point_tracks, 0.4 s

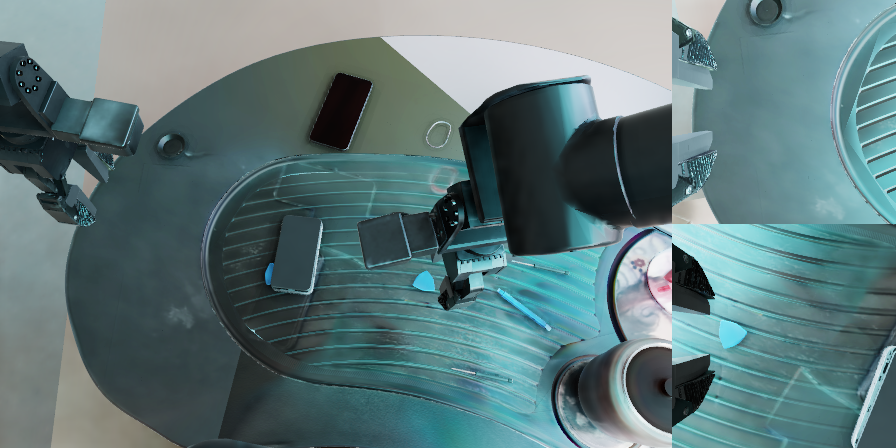R 141 66 697, -4 35 93, -18 -92 34, 37. L -316 -41 678, 1 38 93, -15 92 -37, 39. Camera 706, 0 -38 -92
0: (464.8, 245.2, 0.584)
1: (445.6, 293.6, 0.687)
2: (434.9, 253.5, 0.706)
10: (47.7, 145.4, 0.567)
11: (88.3, 213.1, 0.668)
12: (102.9, 173.1, 0.689)

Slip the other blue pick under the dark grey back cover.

0: (454.0, 245.9, 0.593)
1: (441.5, 295.7, 0.694)
2: (429.3, 257.2, 0.715)
10: (48.0, 145.2, 0.567)
11: (88.3, 213.3, 0.667)
12: (103.0, 172.8, 0.690)
